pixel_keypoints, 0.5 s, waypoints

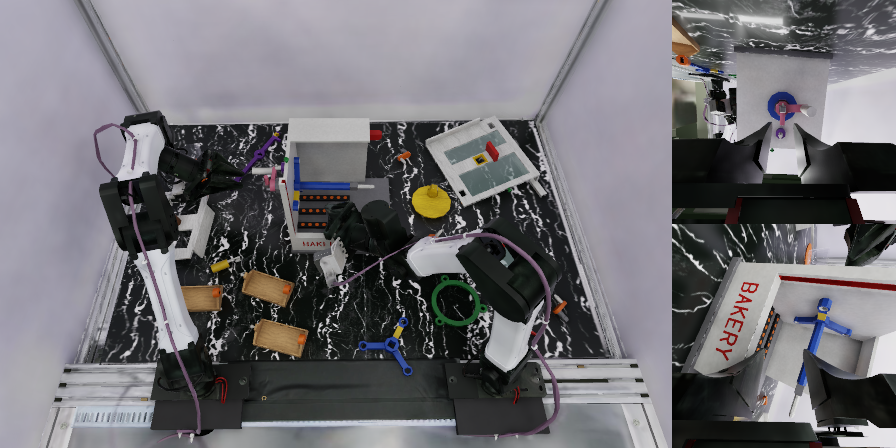R -8 -13 1009, -78 -18 60, -33 -71 -63, 55. L -236 -102 1011, 76 35 54, -2 -83 56, 32. Camera 959, -1 -52 -86

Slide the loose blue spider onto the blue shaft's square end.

R554522448526556458505517479 L351399494401422493398444498
